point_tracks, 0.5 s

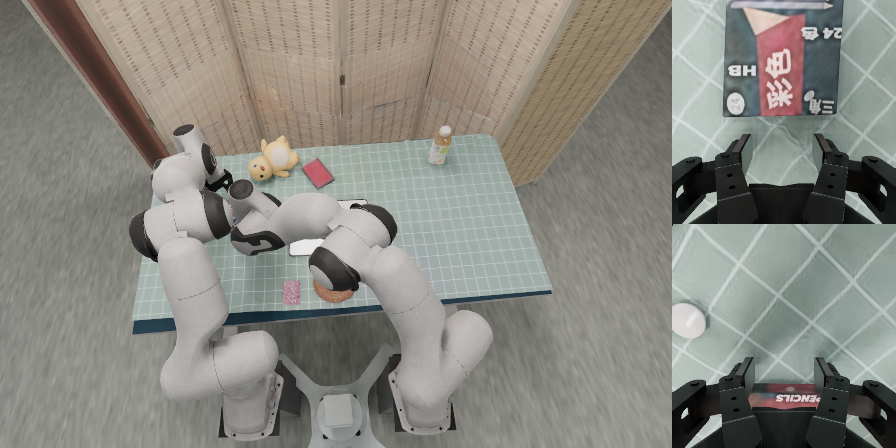R -298 21 1373, -10 36 93, -73 61 -31, 50. L -428 -100 1442, 14 59 80, -73 60 -32, 50. Camera 1235, -2 -48 -88
0: (249.7, 217.2, 1.262)
1: (261.1, 223.9, 1.384)
2: (245.7, 235.7, 1.362)
10: (210.2, 175.8, 1.347)
11: (215.2, 203.0, 1.431)
12: (230.4, 192.3, 1.454)

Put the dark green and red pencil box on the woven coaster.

0: (247.0, 215.0, 1.273)
1: (258.5, 221.8, 1.395)
2: (243.1, 233.5, 1.373)
10: (213.0, 179.6, 1.346)
11: (217.9, 206.5, 1.431)
12: (233.1, 195.7, 1.453)
